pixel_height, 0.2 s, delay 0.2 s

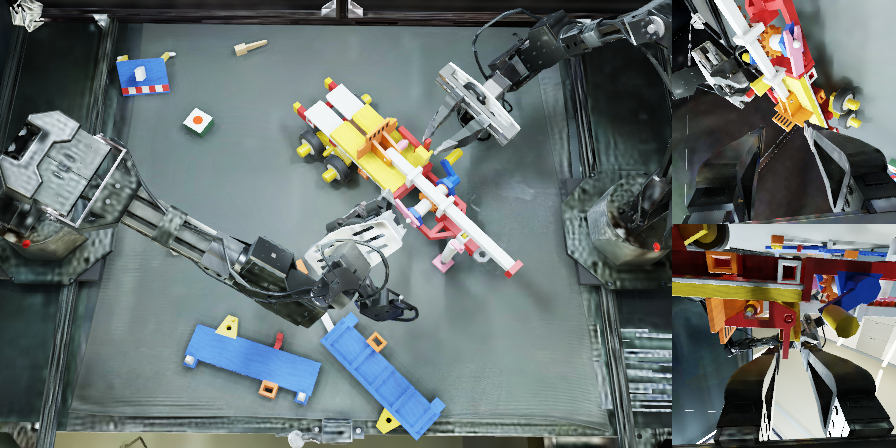R 153 855 458, -73 12 -67, 68 9 -73, 18. L 60 832 349, 41 49 77, -70 71 -8, 38. Camera 993, 0 93 35, 100 0 0

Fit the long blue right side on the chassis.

R445125141511498508501 L376231151492526522502
